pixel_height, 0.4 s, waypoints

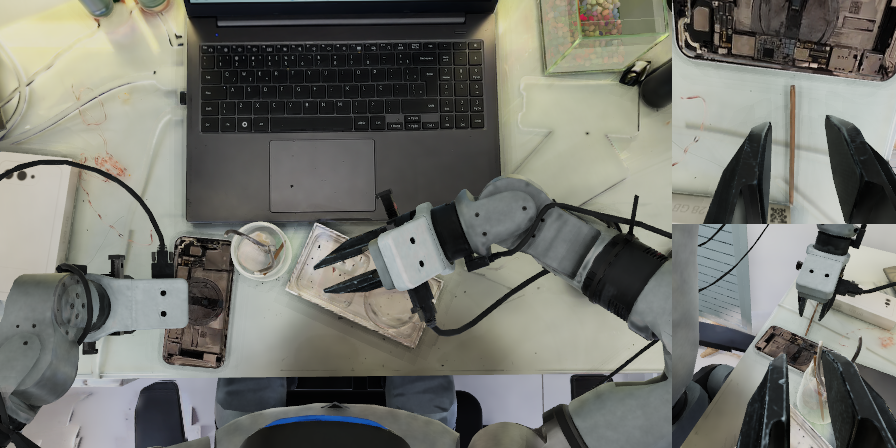R 2 677 14, -89 32 -32, -36 -10 93, 17. L -208 815 -12, 18 98 0, 3 -1 -100, 27. Camera 862, 1 100 9, 100 -1 0

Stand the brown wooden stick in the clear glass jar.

R330276184499500500501 L146302007500499500499
